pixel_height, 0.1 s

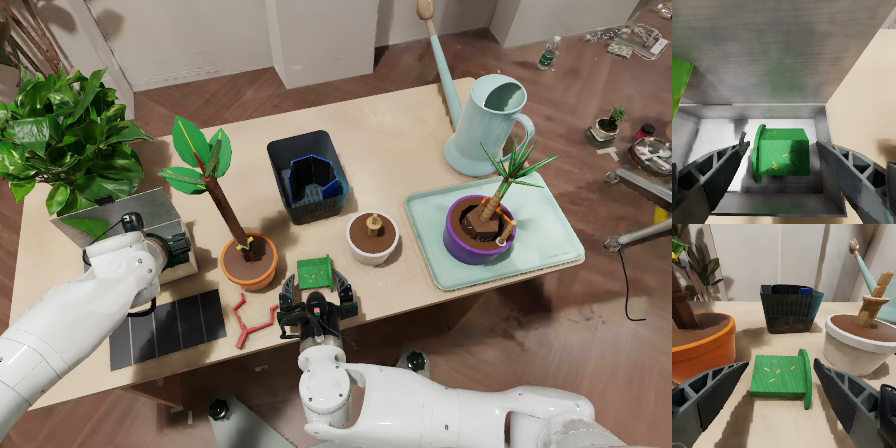R -42 775 309, -13 34 93, 99 0 14, 79. L -362 766 372, -20 82 54, 93 0 36, 79. Camera 817, 0 87 49, 100 0 0

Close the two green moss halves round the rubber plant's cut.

R315278038500501500501 L161251042499500500501
